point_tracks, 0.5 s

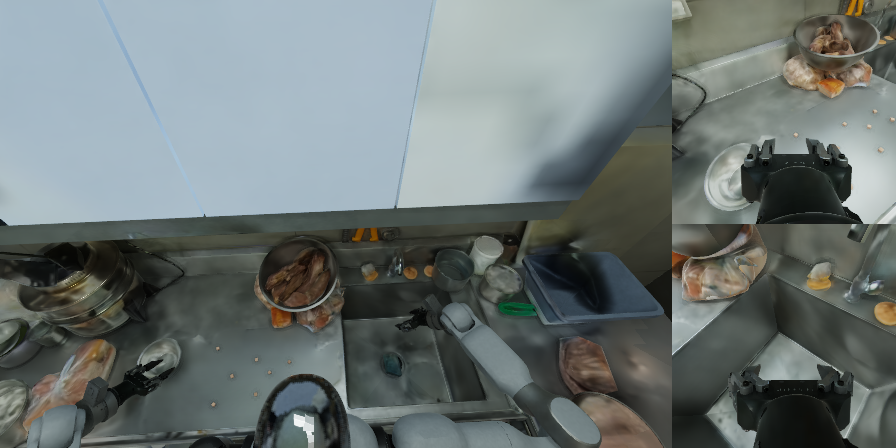R 273 388 1198, -39 28 88, 76 -44 48, 89. L -560 465 968, 31 -8 95, 89 37 -26, 51. Camera 1569, -1 -68 -73
0: (421.9, 319.0, 1.093)
1: (394.0, 327.0, 1.172)
2: (411.3, 311.3, 1.224)
10: (130.7, 387.0, 0.854)
11: (174.1, 370.4, 0.958)
12: (158.3, 359.8, 0.977)

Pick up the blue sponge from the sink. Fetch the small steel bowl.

0: (420.6, 322.7, 1.089)
1: (392.9, 328.9, 1.173)
2: (412.4, 315.6, 1.220)
10: (119.9, 389.6, 0.863)
11: (164.1, 377.2, 0.965)
12: (150.8, 363.8, 0.986)
